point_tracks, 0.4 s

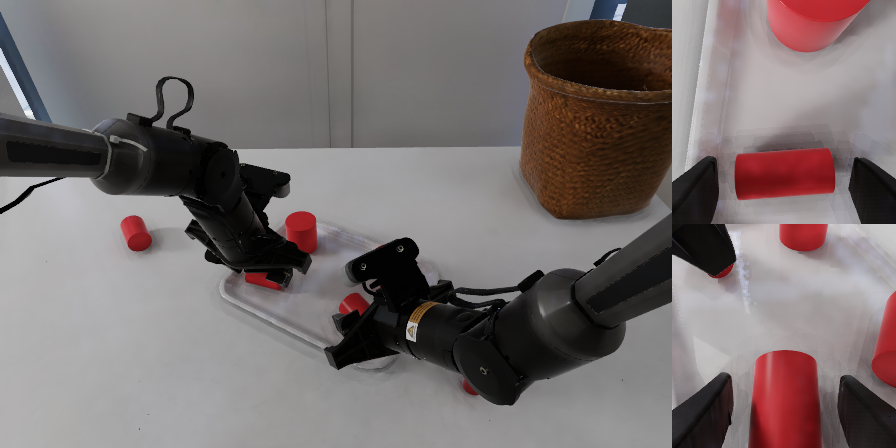R 32 106 559, -44 3 90, 82 -38 42, 56. L -97 62 615, 16 52 84, 91 25 -32, 70. Camera 472, -2 -77 -64
0: (422.4, 328.3, 0.451)
1: (336.4, 325.9, 0.543)
2: (386.5, 297.2, 0.575)
10: (233.1, 223.9, 0.514)
11: (293.5, 279.9, 0.601)
12: (235.8, 261.0, 0.630)

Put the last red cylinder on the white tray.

0: (422.0, 333.2, 0.455)
1: (336.1, 330.0, 0.546)
2: (386.5, 301.0, 0.578)
10: (234.6, 224.5, 0.516)
11: (294.8, 280.7, 0.601)
12: (237.6, 262.2, 0.631)
